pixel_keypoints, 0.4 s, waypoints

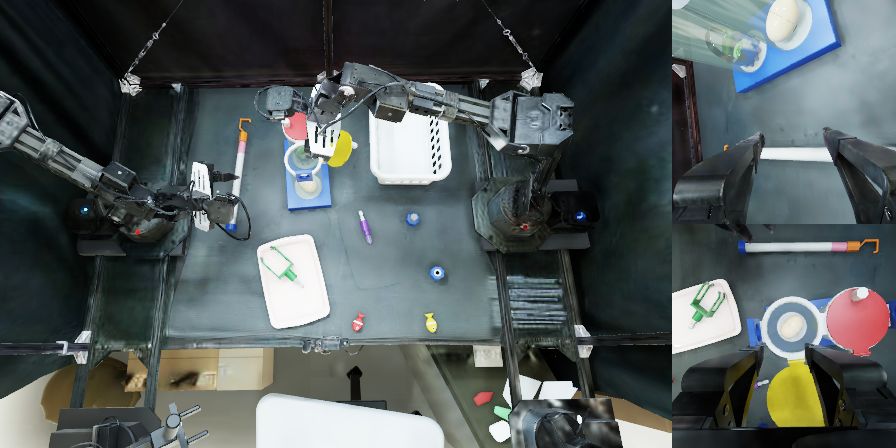R -55 -164 840, -37 30 88, 4 -94 34, 36. L -241 -84 955, 59 -22 78, -10 93 34, 46. Camera 1021, 0 -29 -96

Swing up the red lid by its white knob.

R489275551464339539463309532 L359472497395476508402446506
